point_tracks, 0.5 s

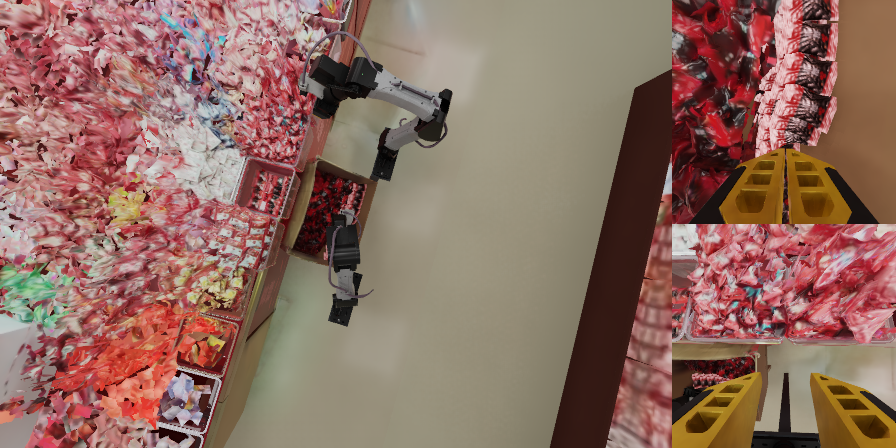R -54 -385 951, -47 -6 88, 26 -96 7, 40. L 34 5 1329, 10 -35 93, 97 25 -2, 0. Camera 1182, 0 -7 -100
0: (336.9, 91.8, 0.846)
1: (316.6, 112.8, 0.949)
2: (321.6, 95.3, 0.953)
10: (341.3, 235.5, 1.217)
11: (345.8, 225.7, 1.329)
12: (341.5, 224.6, 1.329)

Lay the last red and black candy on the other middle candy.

0: (336.8, 91.8, 0.845)
1: (316.5, 112.7, 0.949)
2: (321.5, 95.4, 0.953)
10: (343.0, 233.1, 1.246)
11: (347.7, 223.7, 1.357)
12: (343.5, 222.5, 1.357)
